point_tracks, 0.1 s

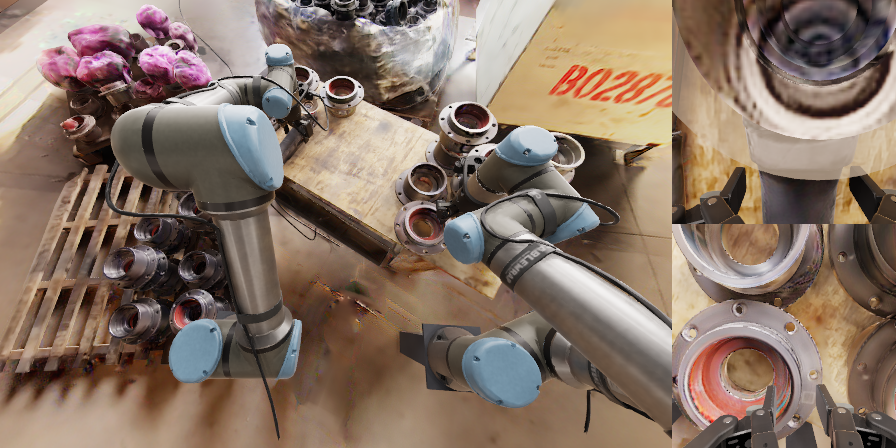R 327 -10 679, 3 38 93, 100 8 -6, 38. L -153 -341 934, 3 38 92, 85 47 -22, 88. Camera 762, -3 -38 -92
0: (471.1, 200.9, 0.567)
1: (439.7, 219.7, 0.680)
2: (460.5, 221.3, 0.677)
10: (290.8, 112.6, 0.823)
11: (308.4, 142.8, 0.922)
12: (286.1, 132.3, 0.946)

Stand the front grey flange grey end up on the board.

0: (466.9, 203.0, 0.588)
1: (437.3, 221.8, 0.700)
2: (457.3, 222.4, 0.697)
10: (287.9, 100.9, 0.779)
11: (306.7, 134.0, 0.878)
12: (283.4, 123.1, 0.902)
